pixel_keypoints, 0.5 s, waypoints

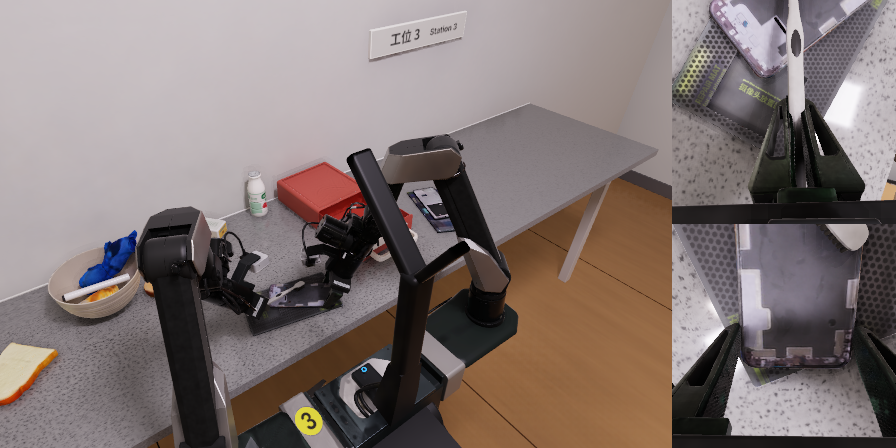R -23 163 1081, -44 72 54, -2 -61 79, 73. L -161 185 1005, 44 36 82, 80 24 -54, 10. Camera 800, 0 -80 -60

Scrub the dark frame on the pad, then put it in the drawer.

R513551500491621504491583497 L401626463438648468432643463
